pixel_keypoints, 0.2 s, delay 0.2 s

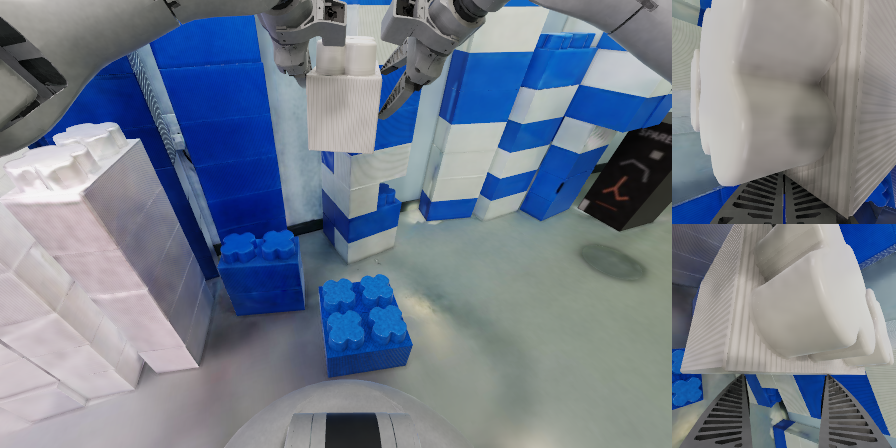R 110 -299 618, -34 9 94, 8 -99 12, 99. L -62 -321 621, 8 4 100, -3 100 -3, 0. Base. Camera 1052, 0 -78 -62

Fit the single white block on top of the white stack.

R584210455548312461551233465 L460195455472265464472252464 B500500500
